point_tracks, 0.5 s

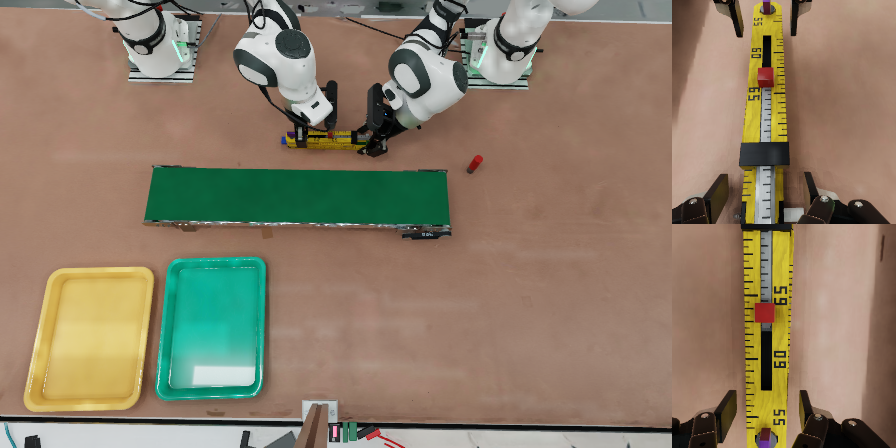R -91 -248 1127, 0 31 95, 0 95 -31, 56. L 72 -237 1155, -59 24 77, 2 -95 31, 66. Camera 1036, 1 -32 -95
0: (300.0, 110.9, 1.013)
1: (303.9, 124.0, 1.139)
2: (303.1, 147.8, 1.115)
10: (389.8, 123.4, 1.063)
11: (361.0, 128.6, 1.169)
12: (360.9, 154.9, 1.142)

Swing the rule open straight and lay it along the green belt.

0: (299.1, 110.3, 1.012)
1: (302.9, 123.5, 1.138)
2: (302.1, 147.3, 1.114)
10: (390.6, 123.5, 1.061)
11: (361.7, 128.9, 1.167)
12: (361.8, 155.3, 1.140)
